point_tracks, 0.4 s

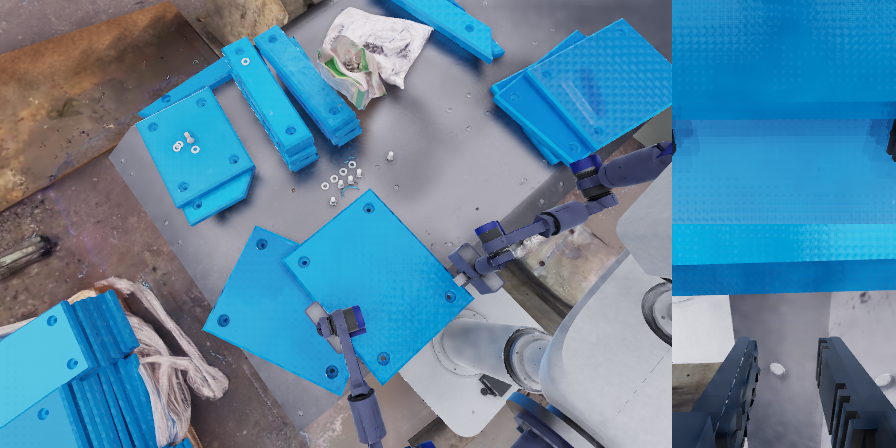R 403 160 1069, 2 28 96, -62 -75 23, 20. L -21 319 1042, 1 29 96, 64 73 -23, 78. Camera 1196, -1 -24 -97
0: (476.8, 268.6, 0.954)
1: (466.9, 279.2, 1.065)
2: (458.0, 269.3, 1.074)
10: (327.8, 326.9, 0.927)
11: (339.3, 339.4, 1.031)
12: (319.2, 314.2, 1.053)

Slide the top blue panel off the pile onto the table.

0: (484.2, 261.2, 0.973)
1: (472.1, 273.7, 1.082)
2: (463.3, 263.9, 1.091)
10: (332.6, 321.7, 0.920)
11: (343.9, 334.6, 1.024)
12: (323.8, 309.2, 1.047)
